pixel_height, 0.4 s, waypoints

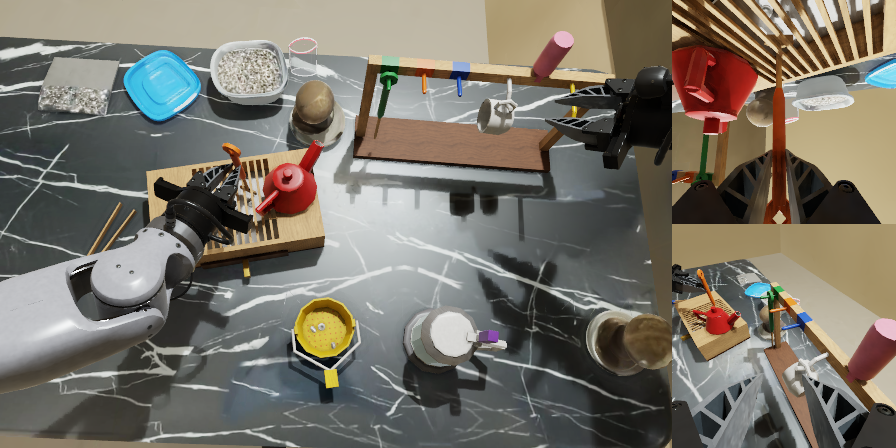R 314 562 336, -70 57 43, 52 0 85, 32. L -123 682 305, 36 43 83, -92 1 40, 10. Camera 854, 4 95 30, 100 -4 0

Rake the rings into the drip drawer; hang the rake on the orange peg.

R559111292500500500501 L238169169500467500490
